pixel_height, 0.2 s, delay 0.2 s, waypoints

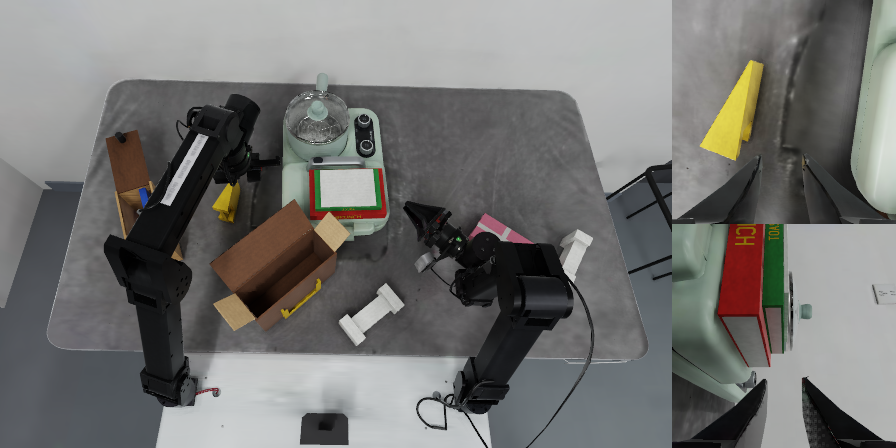R 197 808 383, -74 1 68, 0 -100 1, 19. L -177 776 429, -5 98 18, 99 3 13, 22. Camera 941, 4 92 39, 100 -4 0

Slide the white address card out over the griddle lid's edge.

R409208134501499499499 L295176186529509500499
